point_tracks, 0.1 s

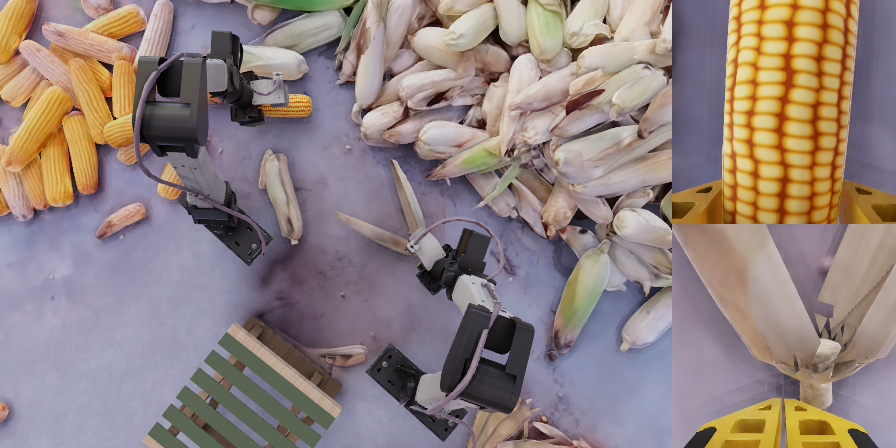R 206 89 1148, -24 -12 96, 75 -65 10, 0. L -178 -276 1176, 30 2 95, 12 99 -6, 47. Camera 1186, -1 -10 -99
0: (450.5, 274.6, 1.032)
1: (423.1, 266.0, 1.147)
2: (429.5, 260.2, 1.149)
10: (234.5, 91.7, 1.061)
11: (261.2, 119.7, 1.174)
12: (258.1, 91.6, 1.177)

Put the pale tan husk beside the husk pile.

0: (457.5, 277.3, 1.003)
1: (429.2, 266.5, 1.118)
2: (435.8, 260.5, 1.120)
10: (233.1, 98.3, 1.072)
11: (258.6, 124.1, 1.184)
12: (255.8, 102.9, 1.189)
